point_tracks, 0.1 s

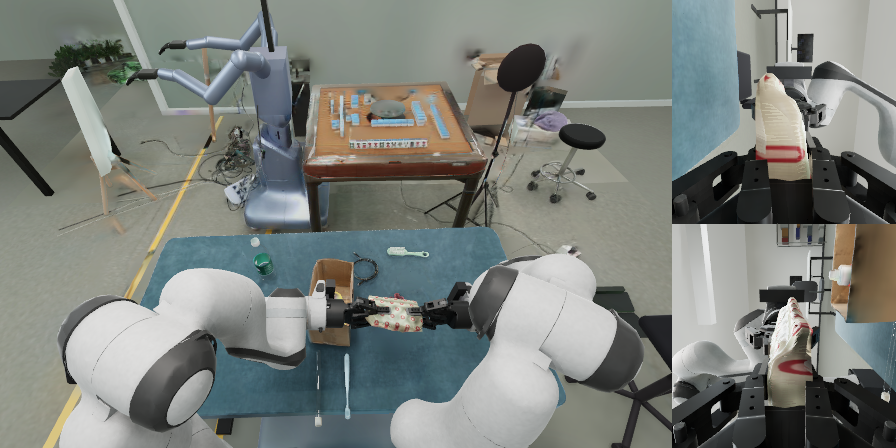R 206 246 912, -100 -2 -6, -5 69 72, 25. L 127 243 909, 100 3 8, 8 -70 -71, 25. Camera 1086, -3 -69 -72
0: (455.1, 314.8, 0.919)
1: (413.7, 310.5, 0.896)
2: (410.2, 318.7, 0.928)
10: (338.7, 313.3, 0.899)
11: (384.4, 309.7, 0.892)
12: (381.4, 318.2, 0.925)

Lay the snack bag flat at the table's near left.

0: (454.9, 314.7, 0.919)
1: (413.5, 310.5, 0.896)
2: (409.9, 318.7, 0.928)
10: (337.8, 314.3, 0.900)
11: (383.4, 310.8, 0.894)
12: (380.5, 319.2, 0.926)
